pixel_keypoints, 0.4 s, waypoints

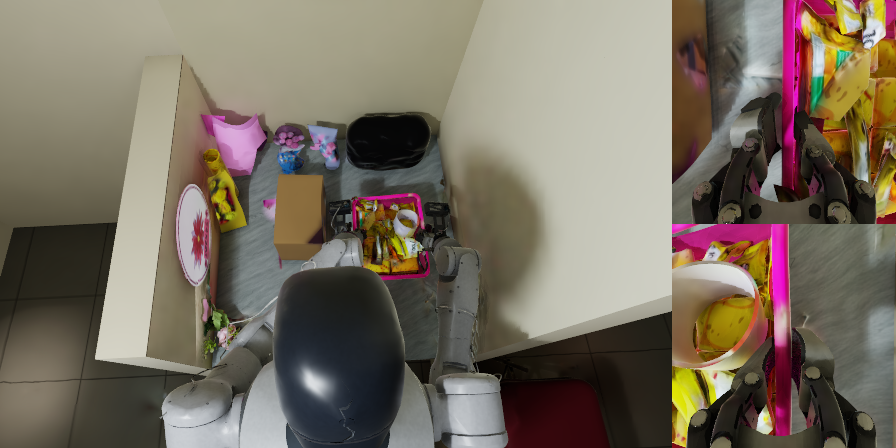R 277 23 1331, -20 -32 92, 97 4 23, 14. L 59 23 1335, 16 -23 96, 97 -14 -20, 10. Camera 1384, -2 -38 -92

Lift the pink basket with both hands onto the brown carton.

R600488425578470432585470430 L504491420513475428507477426
